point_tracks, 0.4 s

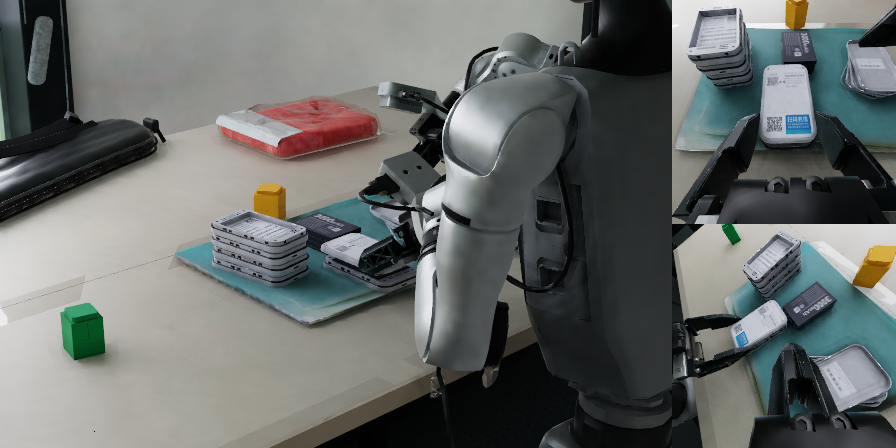R 70 -39 1400, -64 77 -9, -23 -9 97, 0. L 55 34 1318, -54 31 78, 74 -27 62, 59. Camera 550, 0 -93 -37
0: (462.9, 110.9, 1.410)
1: (399.7, 190.5, 1.390)
2: (394.8, 189.5, 1.409)
10: (455.2, 221.2, 1.224)
11: (412.7, 245.6, 1.342)
12: (360.2, 266.4, 1.294)

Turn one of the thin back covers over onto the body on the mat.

10: (456.0, 229.7, 1.221)
11: (410.7, 253.9, 1.336)
12: (365.3, 273.0, 1.295)
